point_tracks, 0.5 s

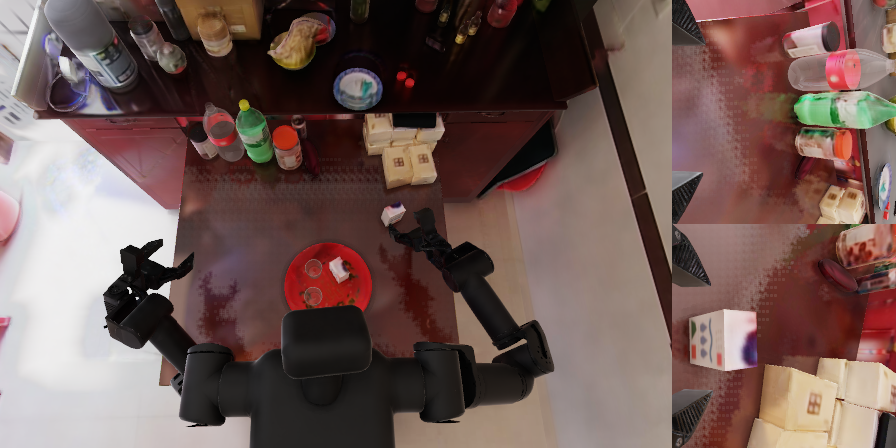R 226 -13 1318, -34 -42 84, 90 -41 15, 89. L -468 66 1158, 33 -52 79, 92 36 -14, 103. Camera 1357, 1 -32 -95
0: (419.8, 235.7, 1.217)
1: (387.8, 226.7, 1.310)
2: (415.3, 213.7, 1.326)
10: (153.4, 270.2, 1.063)
11: (199.0, 253.3, 1.149)
12: (163.8, 238.3, 1.166)

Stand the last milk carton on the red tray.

0: (415.8, 232.0, 1.242)
1: (384.6, 223.5, 1.335)
2: (411.8, 210.8, 1.352)
